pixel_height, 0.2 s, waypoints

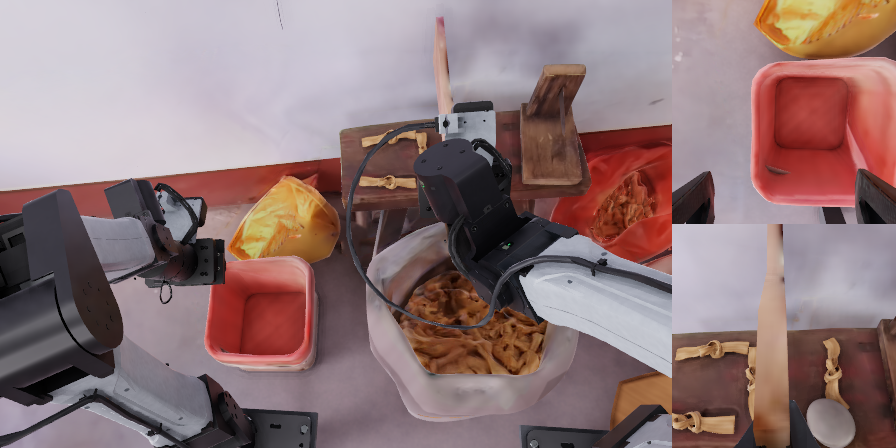R 74 594 344, -2 52 86, 100 0 2, 7. L -322 771 272, -4 97 25, 100 4 2, 71. Camera 1135, -12 91 39, 99 13 0

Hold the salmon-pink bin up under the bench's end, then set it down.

R454156541500500500493 L204281327497504495499
